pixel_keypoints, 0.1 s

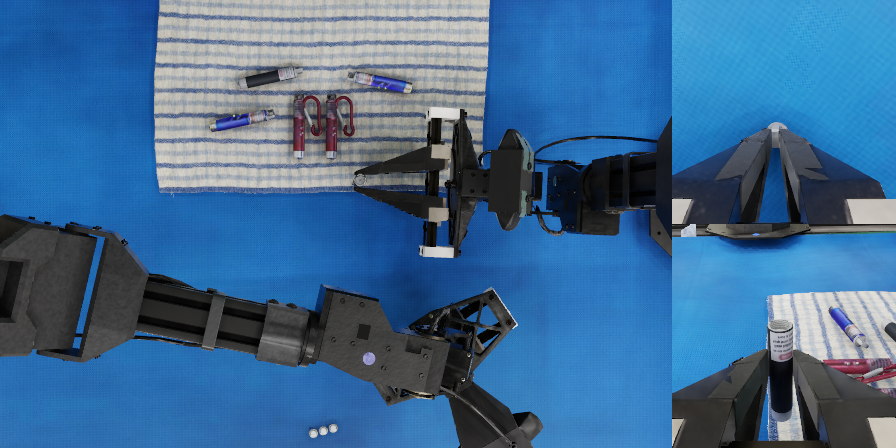R 31 -44 792, -100 -4 1, 4 -100 -1, 11. L 123 126 844, 22 5 97, -81 56 16, 3. Camera 860, 1 0 -100

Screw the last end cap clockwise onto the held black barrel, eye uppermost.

R644444500529451500530422500 L601689494605677494618663495
